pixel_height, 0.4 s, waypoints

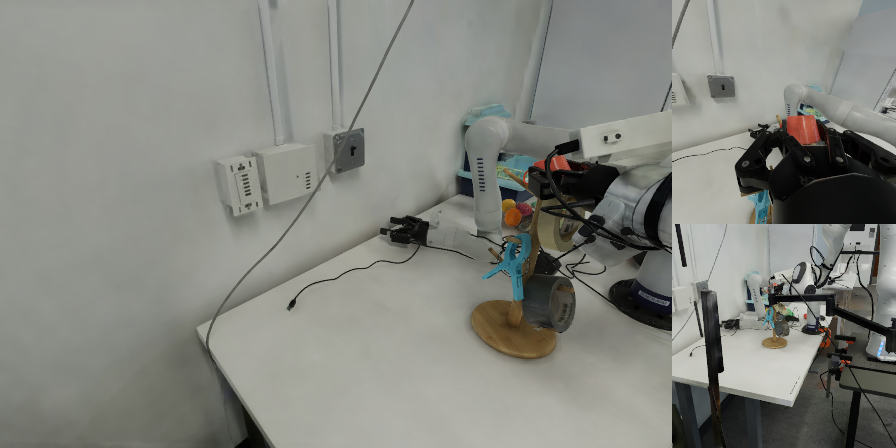R 362 194 551, -3 11 99, 99 -14 4, 54. Camera 551, -2 45 89, 100 5 0

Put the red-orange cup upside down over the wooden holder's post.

R545173349500500500460
